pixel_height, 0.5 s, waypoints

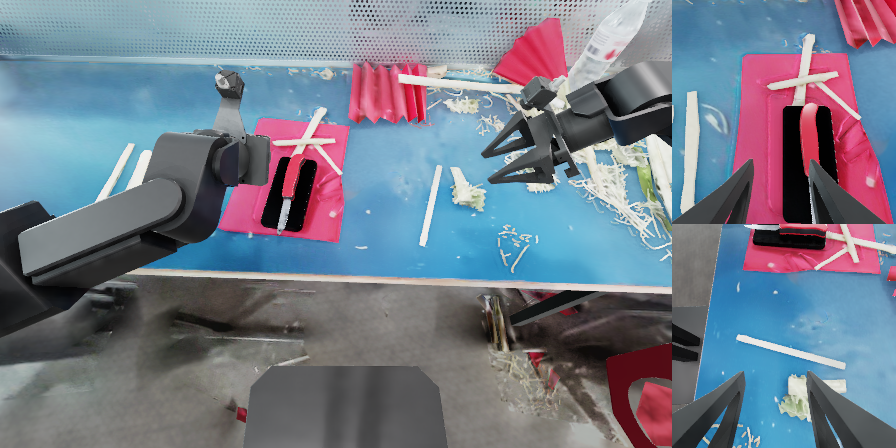R 242 355 308, -69 72 4, 6 0 100, 49. L -135 367 340, 11 70 71, 99 0 -16, 42. Base. Camera 495, 0 87 50, 100 0 0

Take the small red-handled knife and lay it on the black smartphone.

R493165140500500500501 L253156127500500500501 B500500500
